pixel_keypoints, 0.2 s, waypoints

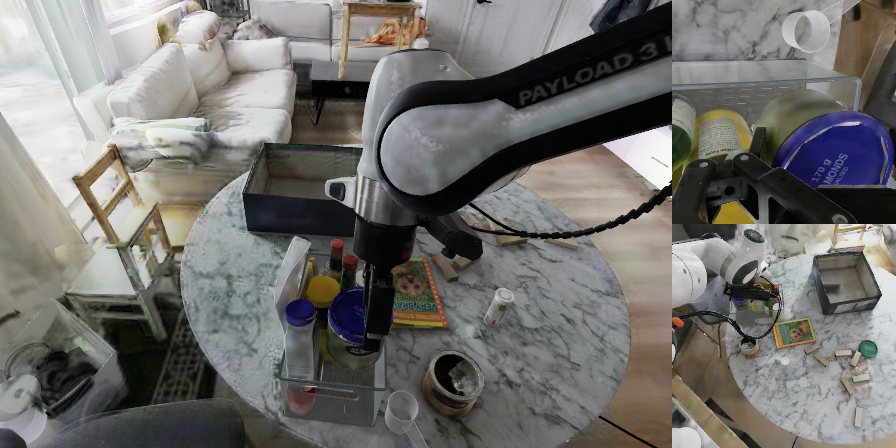R 47 144 496, -9 92 37, -6 37 -93, 88. Camera 597, 5 -78 -63

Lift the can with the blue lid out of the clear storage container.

R544514462533607455534670475
